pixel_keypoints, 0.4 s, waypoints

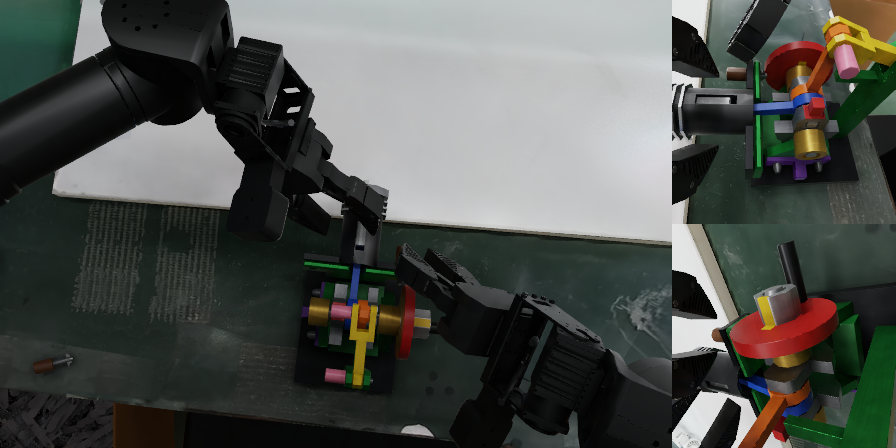R 100 44 806, -36 -38 85, -87 -19 -45, 31. L 16 0 817, 46 46 76, -86 1 51, 64. Camera 893, 0 -19 -98

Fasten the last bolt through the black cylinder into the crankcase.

R703634427656561438619549434 L423438421454509429497492456
